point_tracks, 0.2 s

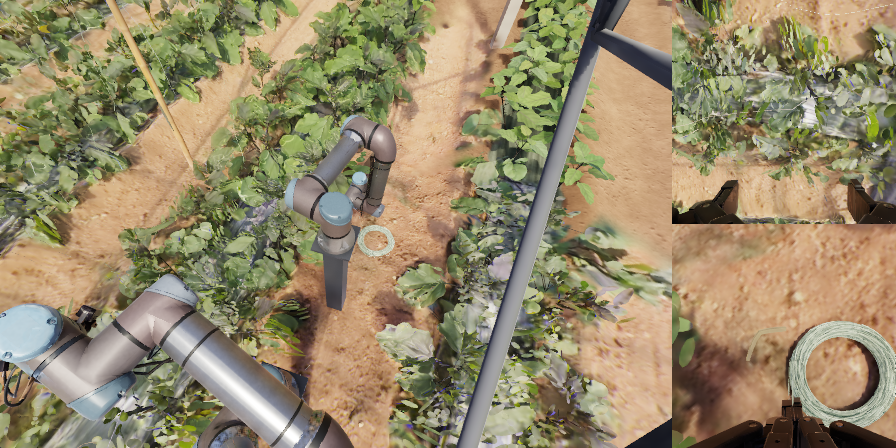R 180 -108 1973, 19 42 89, 37 81 -46, 2. L -556 260 700, -43 37 82, -30 80 -52, 88. Camera 1941, 0 -55 -83
0: (363.7, 196.1, 1.866)
1: (365.2, 204.6, 1.978)
2: (366.7, 207.5, 1.968)
10: (61.5, 341.5, 0.601)
11: (57.3, 371.6, 0.672)
12: (93.3, 321.5, 0.728)

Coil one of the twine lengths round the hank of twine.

0: (362.1, 200.3, 1.870)
1: (363.9, 208.8, 1.981)
2: (365.2, 211.4, 1.971)
